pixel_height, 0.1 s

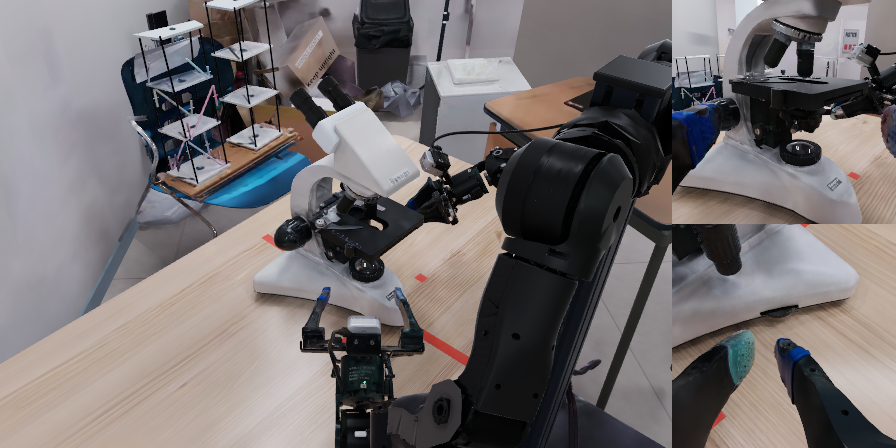R 133 662 891, -86 50 -5, -4 3 100, 15. L 37 580 599, 2 -36 93, 100 -1 -2, 93. Camera 768, 0 61 79, 100 0 0

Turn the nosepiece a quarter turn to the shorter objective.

R410204133501484508509 L362292188500500500501
